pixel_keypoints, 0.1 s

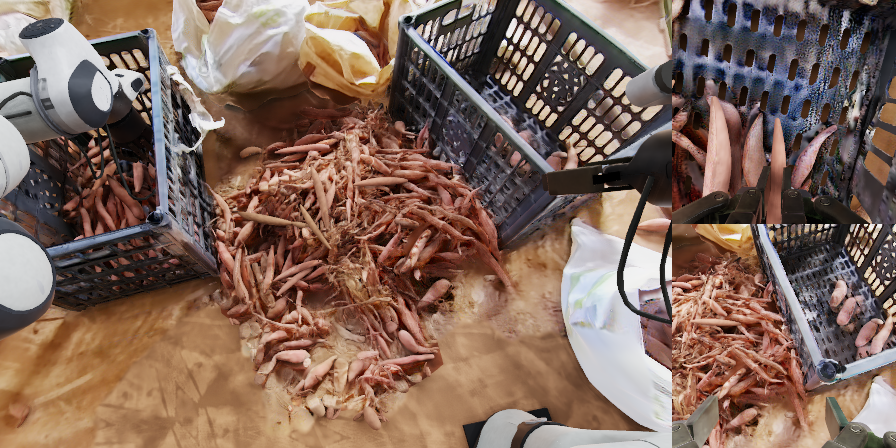R 314 -61 472, -8 -6 99, 98 -16 7, 88. L -436 -153 882, 8 43 90, 90 -42 12, 13. Camera 801, -3 -42 -91

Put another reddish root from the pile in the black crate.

L299364534328409530320413531
